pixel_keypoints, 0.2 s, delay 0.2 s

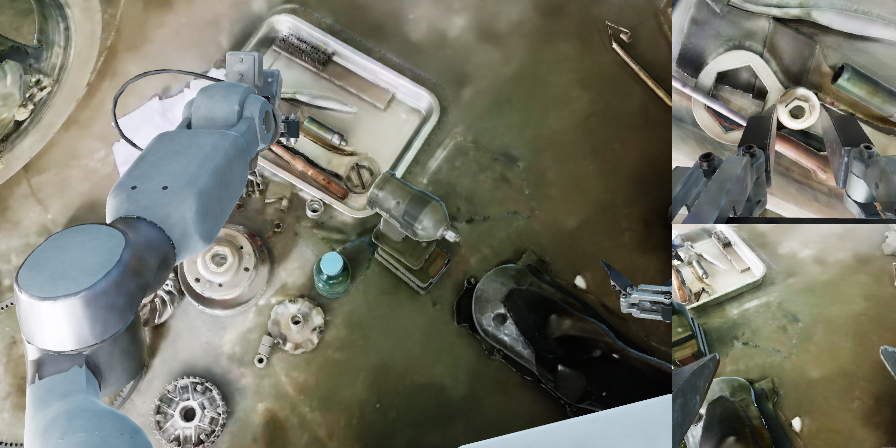R 360 21 1002, -37 -53 76, 89 -44 13, 101. L -80 -140 1259, 15 -8 99, 99 2 -15, 27. Camera 1203, 0 -29 -96

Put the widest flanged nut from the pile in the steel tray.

L429359504467363503427363504
